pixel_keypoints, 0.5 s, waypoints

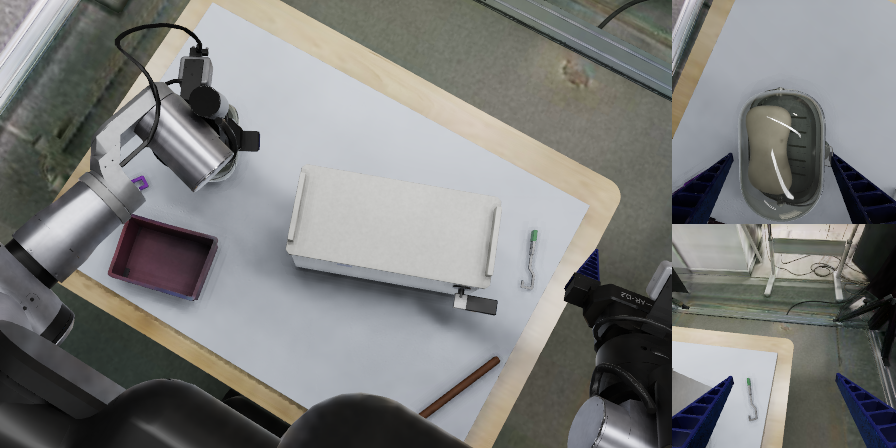R 378 58 905, 30 -63 72, 93 36 -7, 103. L -195 -131 1104, -3 -15 99, 100 4 4, 98. Camera 1125, 0 -20 -98

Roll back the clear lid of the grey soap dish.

L393375493416375501347362476
